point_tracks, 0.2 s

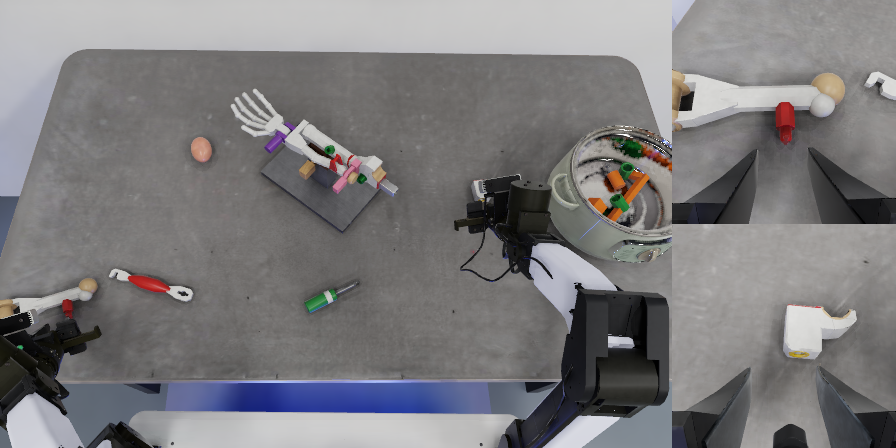R 292 -37 990, -8 -33 94, 99 -16 3, 39. L -476 175 864, -26 -30 92, 94 -28 18, 30. Camera 928, 2 -43 -90
0: (509.9, 225.4, 0.877)
1: (470.5, 207.5, 0.989)
2: (499.9, 202.7, 0.991)
10: (38.0, 365.8, 0.754)
11: (72.7, 322.1, 0.868)
12: (42.0, 331.5, 0.859)

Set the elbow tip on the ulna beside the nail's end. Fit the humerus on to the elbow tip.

0: (520.3, 225.5, 0.878)
1: (478.7, 206.2, 0.988)
2: (508.0, 203.5, 0.993)
10: (38.1, 365.7, 0.754)
11: (72.8, 322.0, 0.868)
12: (42.0, 331.4, 0.859)
